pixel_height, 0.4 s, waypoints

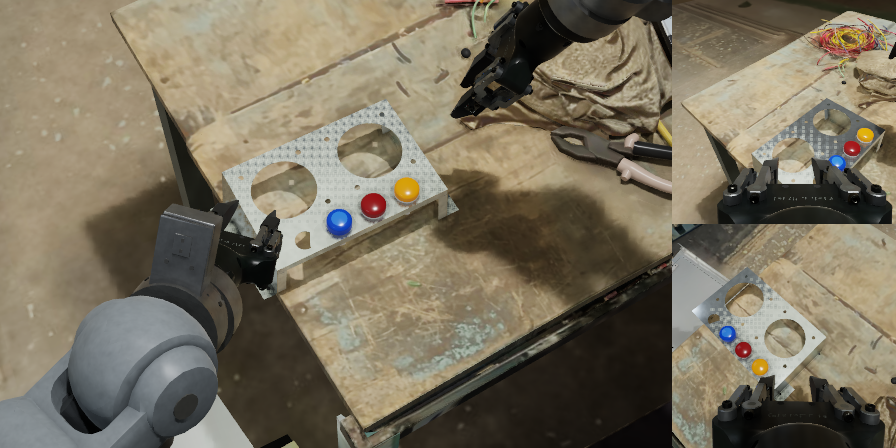R 124 816 581, -41 90 13, 31 0 95, 36. L -77 832 462, 18 62 76, 96 4 -27, 35. Camera 1005, 0 88 47, 100 0 0

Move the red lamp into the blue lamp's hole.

R465096188500500499499 L316198149487514502499
